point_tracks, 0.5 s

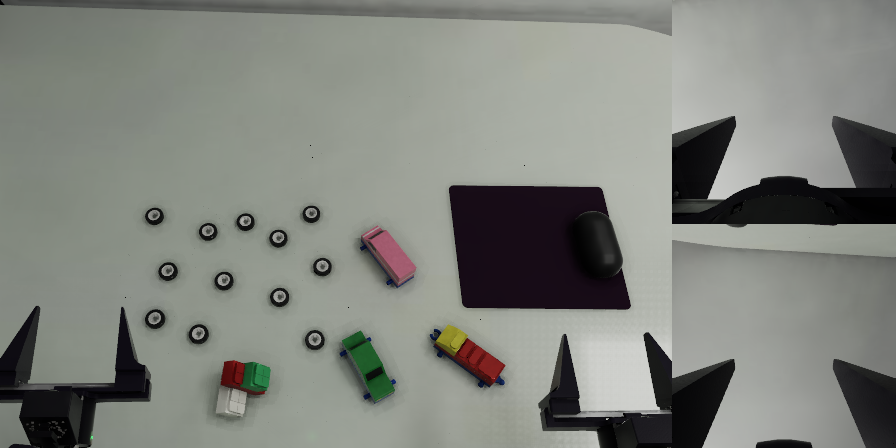R 300 133 700, -1 -88 48, -100 2 3, 88. L -284 104 699, -3 -91 42, -99 -3 -14, 88. Camera 885, 1 -46 -89
0: (631.9, 458.8, 0.642)
1: (656.5, 343.6, 0.698)
2: (557.9, 345.3, 0.701)
10: (63.5, 430.8, 0.649)
11: (28.1, 317.3, 0.692)
12: (130.0, 318.0, 0.707)

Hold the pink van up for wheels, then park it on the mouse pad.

0: (635.1, 418.5, 0.606)
1: (624.0, 310.2, 0.688)
2: (551.0, 320.5, 0.687)
